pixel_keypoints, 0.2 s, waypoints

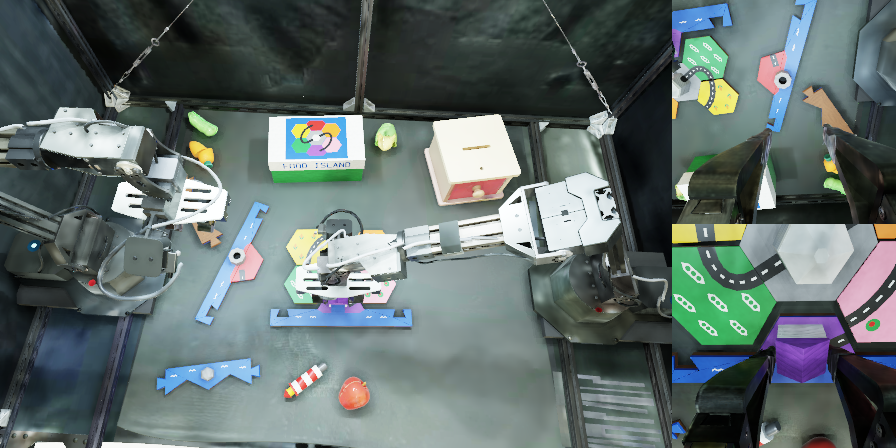R 4 147 875, -1 42 91, 100 1 1, 38. L -222 3 698, -1 41 91, -100 -8 3, 40. Camera 890, 1 -41 -91

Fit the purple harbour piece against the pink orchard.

R503580503496609502507608502 L334448499339501499379505499
